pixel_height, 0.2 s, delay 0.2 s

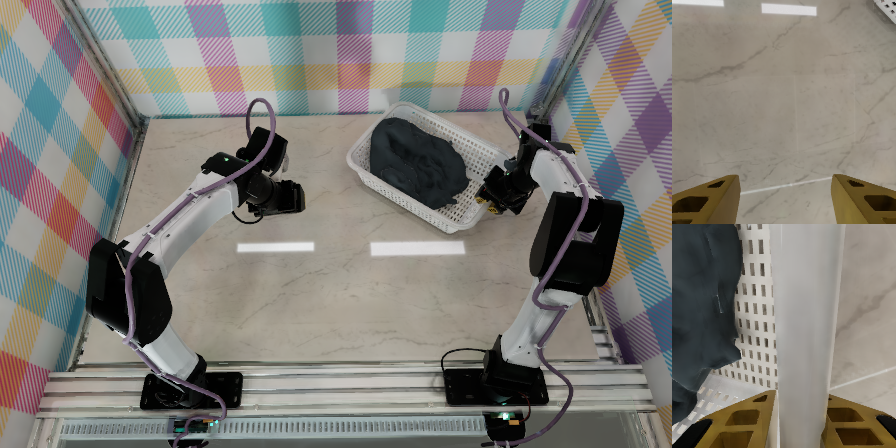R 329 881 574, -28 93 22, 76 36 -54, 12. L -124 798 518, 24 91 34, 97 -24 -3, 46. Camera 965, -2 86 51, 100 2 0

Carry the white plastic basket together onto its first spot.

R480211087496458499488 L305215160476503494499
